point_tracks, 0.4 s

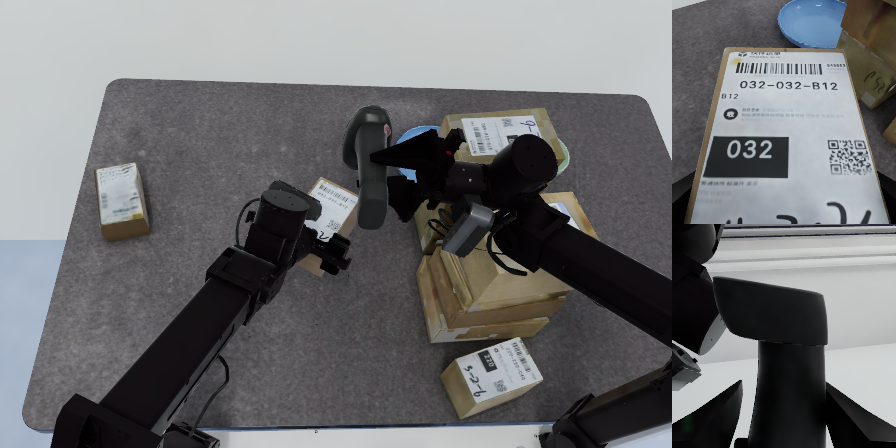R 44 -65 646, -96 -9 -27, 27 -56 -78, 47. L -31 6 846, 35 -24 90, 87 45 -22, 73. Camera 911, 11 -54 -84
0: (459.5, 182.0, 0.678)
1: (363.5, 188.1, 0.672)
2: (381.4, 152.7, 0.620)
10: (283.6, 249.0, 0.737)
11: (341.7, 240.6, 0.835)
12: (291.8, 214.7, 0.856)

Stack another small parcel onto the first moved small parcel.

0: (459.4, 181.9, 0.678)
1: (369.1, 176.9, 0.655)
2: (375.1, 165.2, 0.637)
10: (299.8, 251.8, 0.729)
11: (349.2, 238.6, 0.828)
12: (322.0, 222.1, 0.842)
